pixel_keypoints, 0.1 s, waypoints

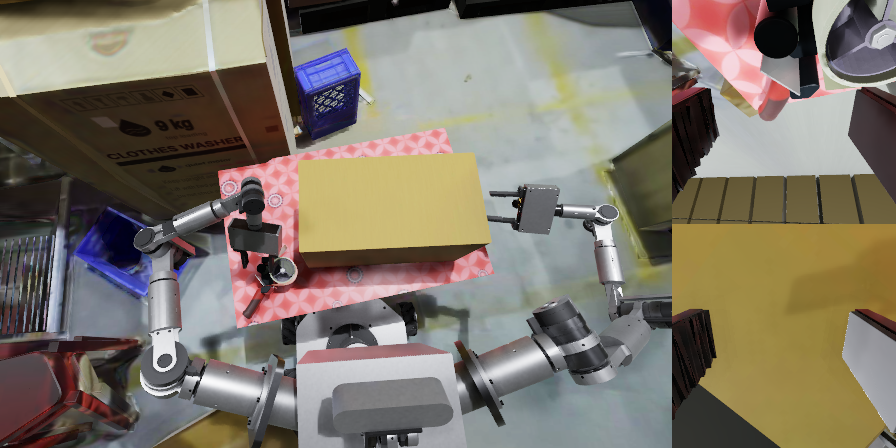R 489 -55 976, -95 -9 30, 4 92 39, 71. L -242 127 974, -10 75 65, 99 16 -2, 72. Camera 1116, 0 -28 -96

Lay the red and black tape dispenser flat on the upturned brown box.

R699478499658451498653496501 L421527491434571495407559495
